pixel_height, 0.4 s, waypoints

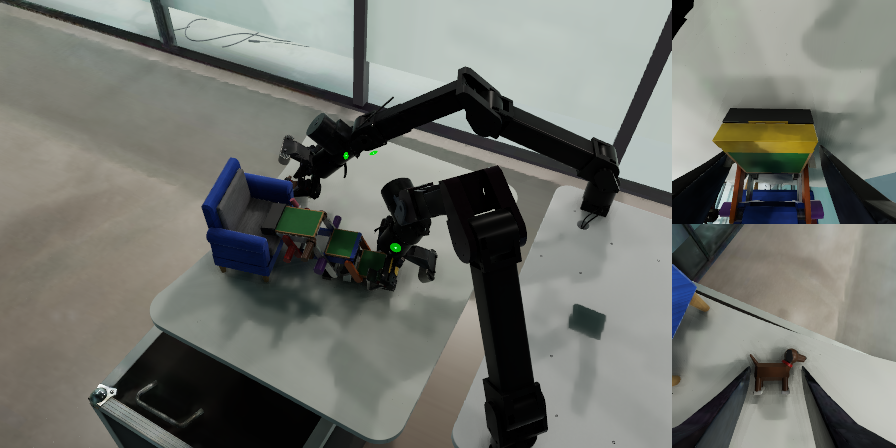R -100 1006 1021, -66 75 12, 13 -4 99, 58. L 78 1001 766, -33 94 8, -25 -1 -97, 93. Camera 1024, 0 75 66, 100 0 0

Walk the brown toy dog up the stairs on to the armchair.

R296185017500500499457 L376268023500500500501
